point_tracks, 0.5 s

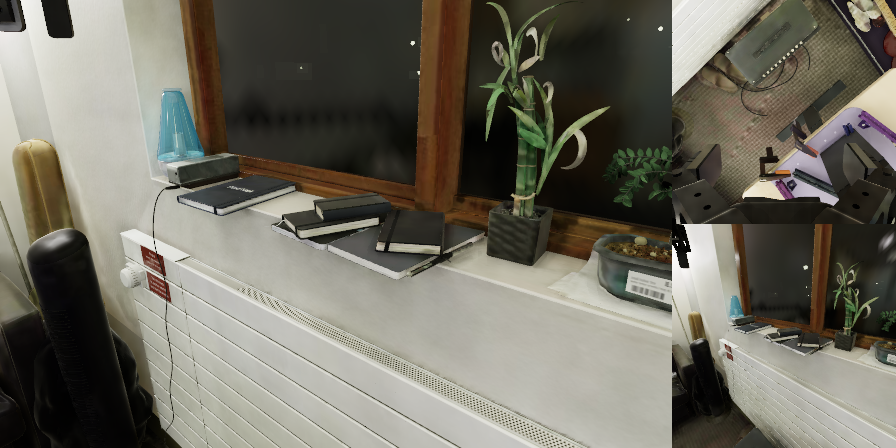R -266 -175 399, 1 94 33, 13 33 -94, 85. Camera 271, -2 -94 -34
0: (2.3, -135.8, 0.358)
1: (63.7, 31.7, 0.448)
2: (4.0, 22.1, 0.349)

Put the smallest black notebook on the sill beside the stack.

0: (159.9, -41.4, 0.464)
1: (189.9, 78.1, 0.555)
2: (179.2, 81.3, 0.458)
